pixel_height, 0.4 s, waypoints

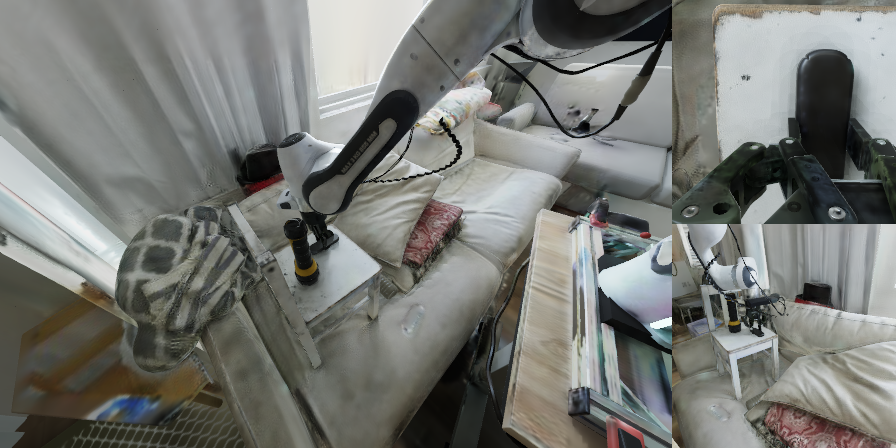R -75 522 459, 9 100 1, 58 -5 -81, 38. Camera 827, -4 69 72, 100 6 0

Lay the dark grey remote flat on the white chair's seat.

R327235344503509504536
